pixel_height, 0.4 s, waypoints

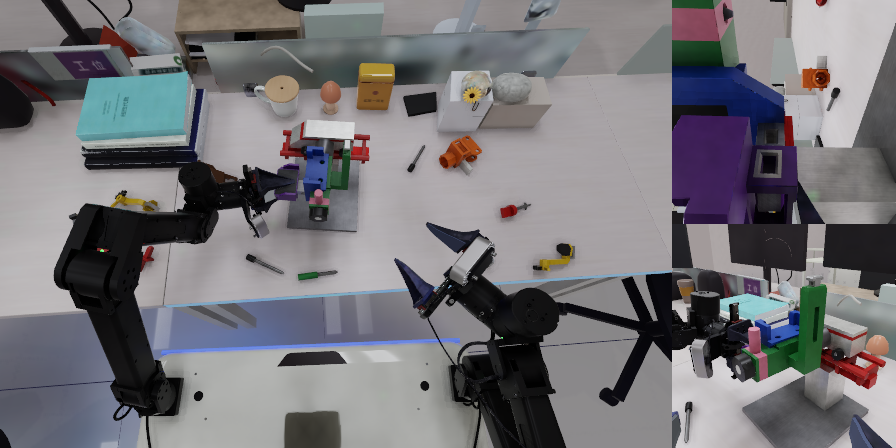R 141 547 193, -73 -1 68, 68 3 73, 86. L -93 668 371, 98 3 19, -3 100 -2, 31. Camera 793, 1 92 39, 100 -1 0

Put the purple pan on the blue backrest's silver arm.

R417245246500500500501 L291186127500501500469
